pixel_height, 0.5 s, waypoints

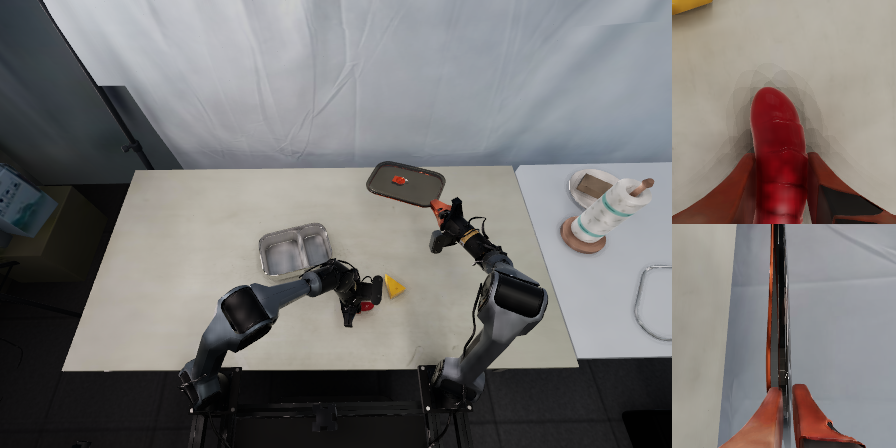R 277 840 551, -47 18 86, -7 -98 17, 6. L 53 1000 308, 25 97 -5, -13 -2 -99, 27. Camera 1020, -1 86 50, 100 1 0

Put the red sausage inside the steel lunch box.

R435205180500500500494 L344291076497441505485
